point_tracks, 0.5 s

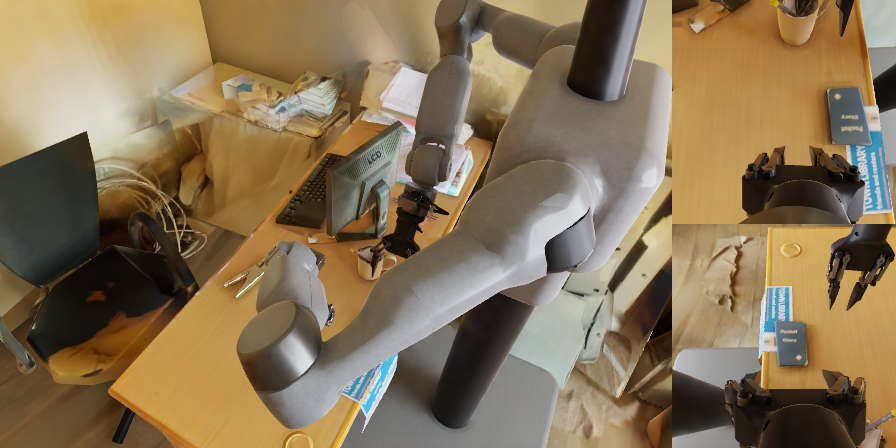R 130 143 1113, -24 91 33, -88 -35 33, 86. L -32 235 1096, 19 51 84, 84 35 -41, 36. Camera 1024, 0 -69 -72
0: (402.9, 238.2, 1.074)
1: (408.8, 290.6, 1.096)
2: (369.3, 273.7, 1.130)
10: (311.0, 302.5, 0.995)
11: (332.4, 325.7, 1.084)
12: (313.2, 315.6, 1.107)

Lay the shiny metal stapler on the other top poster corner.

0: (413.2, 213.6, 1.086)
1: (418.7, 266.0, 1.108)
2: (379.1, 249.7, 1.143)
10: (267.7, 269.7, 1.046)
11: (291.9, 296.4, 1.135)
12: (268.6, 280.9, 1.164)
